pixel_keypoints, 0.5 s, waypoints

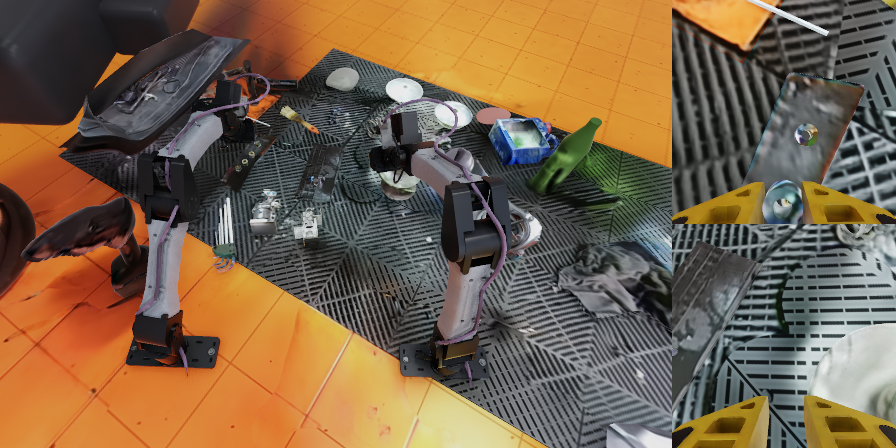R 121 -183 983, -27 -15 95, 95 -18 25, 17. L -278 -269 1067, 3 -6 100, 100 -2 -3, 17. Camera 848, 2 -54 -84

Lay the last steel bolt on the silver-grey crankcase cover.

R544393537512404513519398518 L399356513416364511407365511
